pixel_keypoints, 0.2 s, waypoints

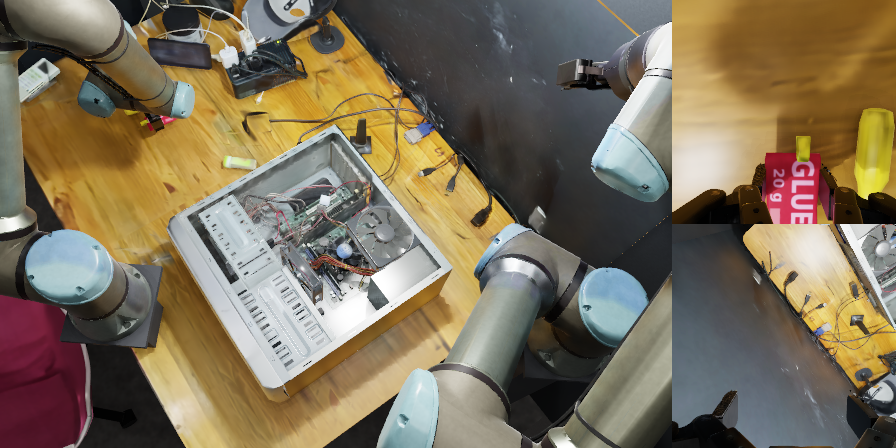R 371 -197 860, 3 -9 100, -100 -7 2, 88. L -452 -262 1525, 0 40 92, -46 -81 35, 45. Camera 1329, 1 -40 -92

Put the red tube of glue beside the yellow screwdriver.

L305304501315334499322358502
